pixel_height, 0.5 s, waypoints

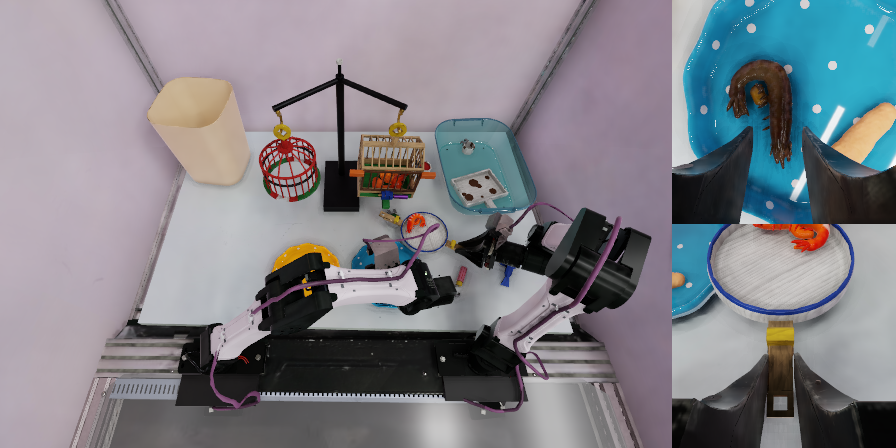R 313 793 395, -84 26 48, 50 0 87, 17. L 93 816 307, -26 71 65, 93 -1 37, 34. Camera 849, -2 86 51, 100 3 0

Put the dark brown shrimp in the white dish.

R461247057500500500483 L379281028501501500501
